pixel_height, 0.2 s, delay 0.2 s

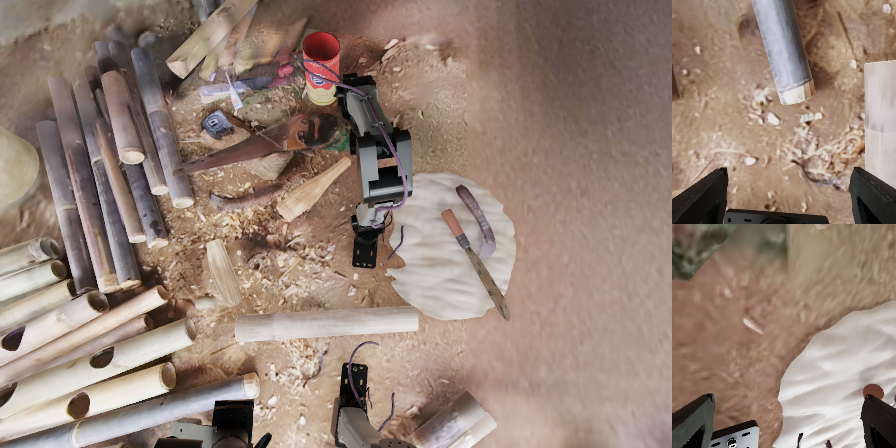R 124 814 446, 44 89 -7, 90 -44 2, 74. L -198 679 -213, -25 97 0, 3 0 100, 61. Camera 940, 0 96 26, 100 0 0

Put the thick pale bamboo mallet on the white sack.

R345154133474407522502 L233424261500500500501
